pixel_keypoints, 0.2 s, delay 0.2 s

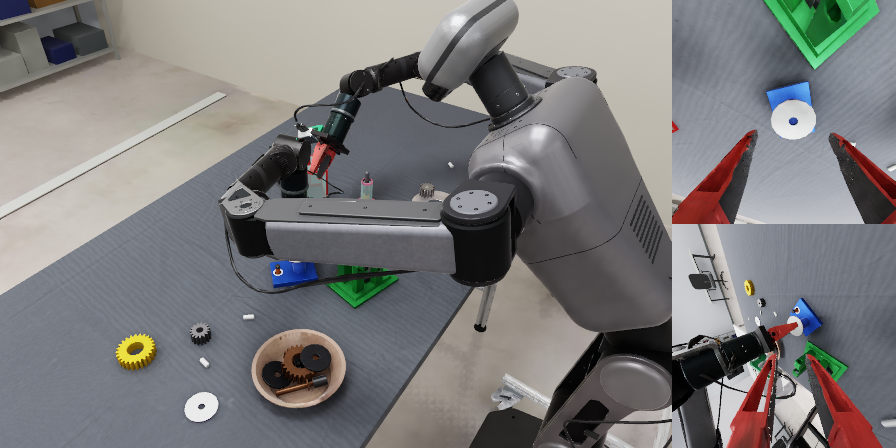R -41 -126 1267, -41 91 -7, 45 26 85, 32. L -91 33 1230, 0 78 63, -5 63 -78, 75. Camera 906, 0 -78 -63

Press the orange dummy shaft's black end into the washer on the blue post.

R503353500477414498489427502 L429486492451561503436519499
